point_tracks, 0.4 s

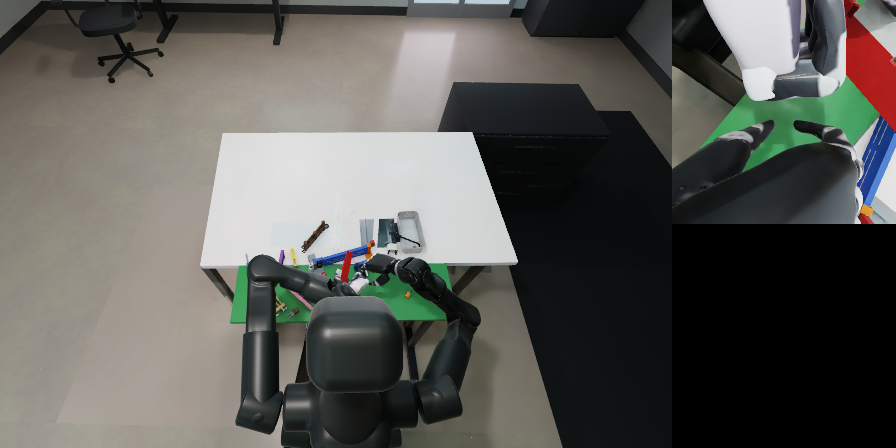R 110 199 1163, -28 69 67, -66 -65 39, 18, tips 2 93 166, 2 132 184, -10 96 122, -27 101 119, -48 106 117. L 20 182 1147, -43 -45 79, 68 41 60, 49, tips -5 93 166, -4 158 173, 7 110 114, 24 113 115, 42 111 114. Camera 1249, 1 -56 -83
0: (380.4, 260.1, 1.083)
1: (371.5, 285.4, 1.156)
2: (363.8, 277.6, 1.171)
3: (0.002, 0.093, 0.166)
4: (0.002, 0.132, 0.184)
5: (-0.010, 0.096, 0.122)
6: (-0.027, 0.101, 0.119)
7: (-0.048, 0.106, 0.117)
10: (358.5, 299.1, 1.053)
11: (348.4, 280.3, 1.168)
12: (334.8, 274.0, 1.126)
13: (-0.005, 0.093, 0.166)
14: (-0.004, 0.158, 0.173)
15: (0.007, 0.110, 0.114)
16: (0.024, 0.113, 0.115)
17: (0.042, 0.111, 0.114)

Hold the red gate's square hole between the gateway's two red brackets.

0: (354.3, 247.3, 1.087)
1: (361.1, 277.6, 1.140)
2: (351.4, 272.2, 1.167)
4: (0.002, 0.131, 0.184)
10: (361.3, 310.1, 1.079)
11: (348.4, 287.8, 1.180)
12: (344.7, 285.8, 1.168)
